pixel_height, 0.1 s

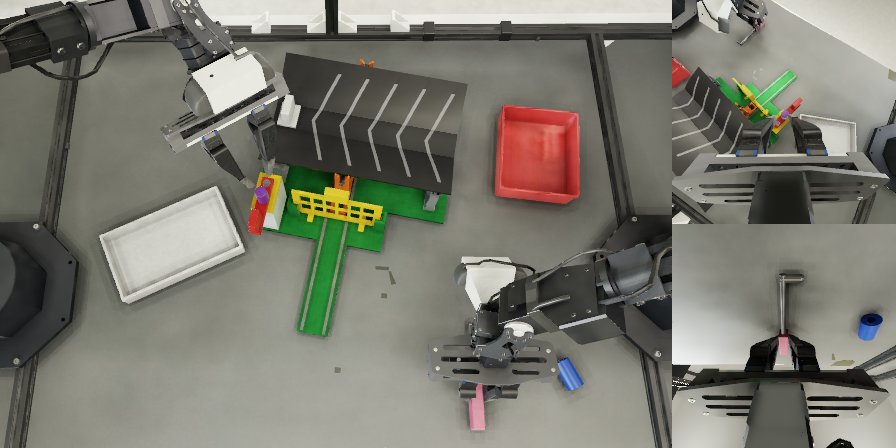R 182 762 7, -2 93 -38, 100 1 -1, 15. L -102 635 270, 34 72 -60, -83 -7 -56, 29. Camera 780, 0 95 30, 100 0 0

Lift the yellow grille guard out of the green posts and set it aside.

R478393024500500499485 L272167163509484506501
